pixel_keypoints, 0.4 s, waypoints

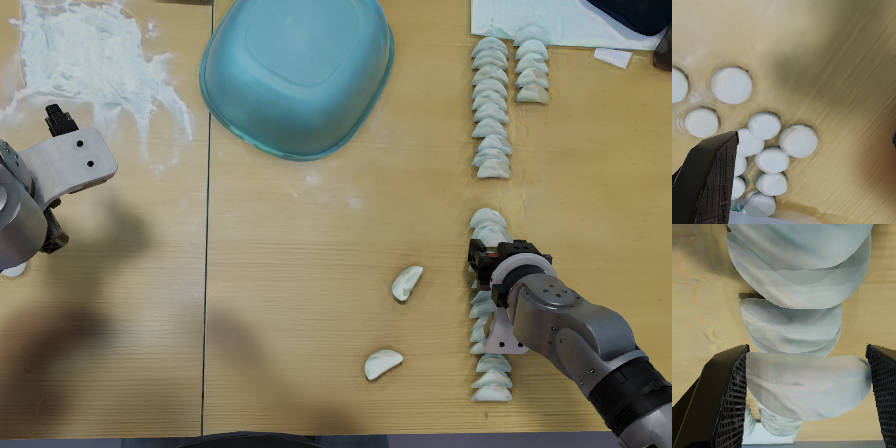R 178 24 856, -10 -36 93, -99 -3 -12, 41. L -279 -9 742, -9 18 98, 51 85 -11, 56. Camera 865, 10 -17 -98

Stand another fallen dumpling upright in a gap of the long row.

R690611517680542514633540516 L172446500233541500194434500
